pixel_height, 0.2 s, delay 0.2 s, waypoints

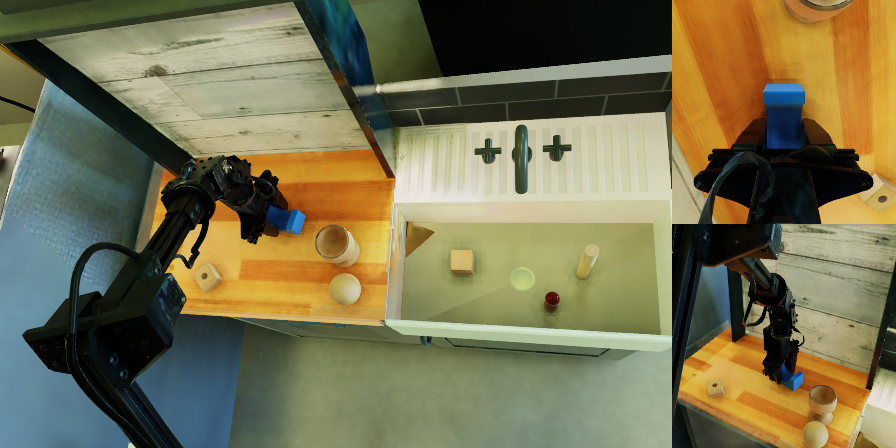R -317 675 257, 1 100 -2, -31 -2 -95, 30. Camera 792, -30 90 32, 95 31 0

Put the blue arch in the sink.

R264209150500500500470
